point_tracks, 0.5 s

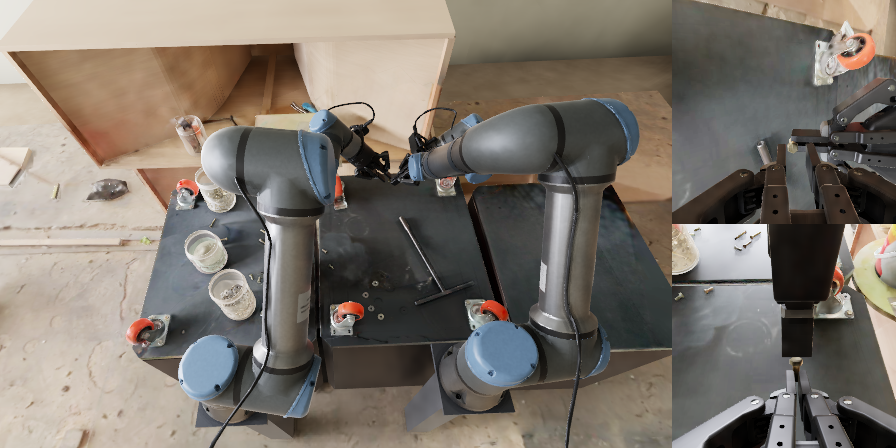R 196 -143 1235, -67 44 60, -4 -82 56, 5. L 161 -156 1212, 66 40 64, 75 -39 -53, 19. Camera 1089, -2 -56 -83
0: (424.1, 161.6, 1.163)
1: (395.4, 183.9, 1.228)
2: (394.5, 178.3, 1.242)
10: (362.9, 157.4, 1.136)
11: (390.3, 173.6, 1.202)
12: (380.5, 179.0, 1.223)

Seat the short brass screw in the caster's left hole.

0: (424.1, 161.6, 1.163)
1: (395.3, 183.4, 1.230)
2: (394.6, 178.9, 1.241)
10: (363.3, 158.5, 1.141)
11: (390.6, 174.6, 1.208)
12: (380.8, 180.1, 1.228)
